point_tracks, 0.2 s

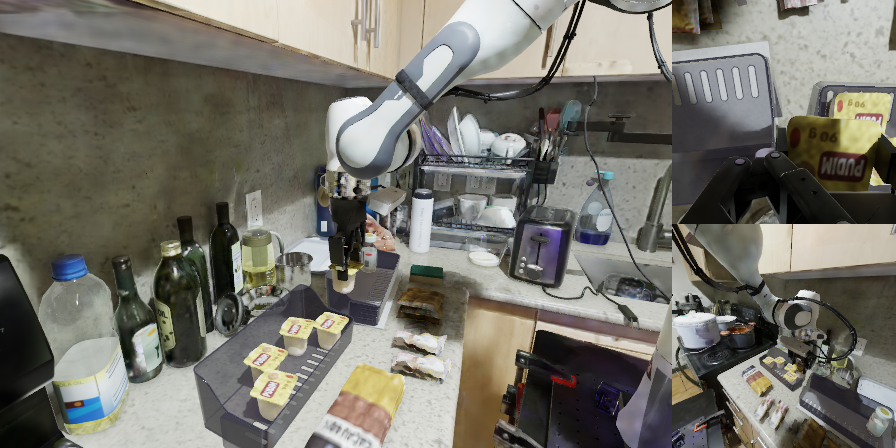R 27 100 757, 2 96 29, -42 27 -87, 60. Camera 487, 1 -95 -31
0: (348.4, 216.7, 0.722)
1: (355.8, 263.8, 0.792)
2: (341.1, 278.2, 0.722)

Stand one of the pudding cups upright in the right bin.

0: (372.2, 203.7, 0.777)
1: (372.2, 251.1, 0.833)
2: (368.0, 257.5, 0.796)
